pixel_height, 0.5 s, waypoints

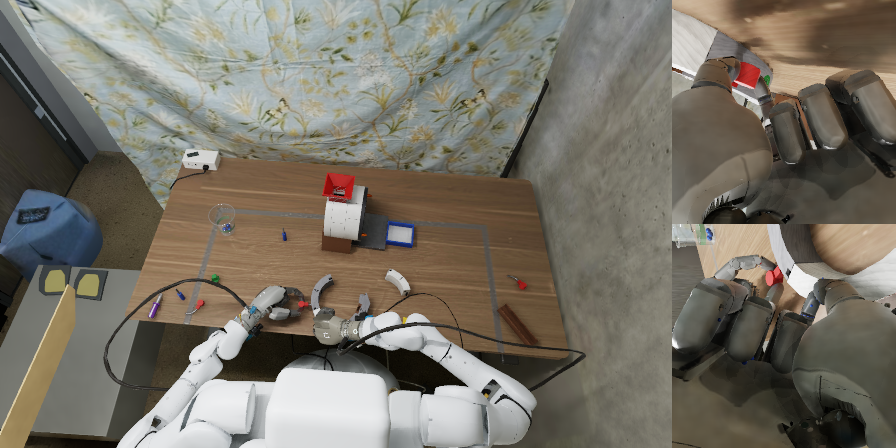R -18 1278 443, -9 71 70, 99 2 11, 0, tips -27 -168 227, -27 -172 226, -9 -152 134, 12 -153 130, 32 -157 124. L -99 1293 504, 73 69 3, 0 -4 100, 16, tips -50 155 225, -51 183 227, -23 155 128, -2 156 126, 18 164 119. Camera 1329, 1 84 54, 100 -1 0

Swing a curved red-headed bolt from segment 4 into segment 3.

R327322047500501498500t500500500 L302306036500500500505t499498501m500500500
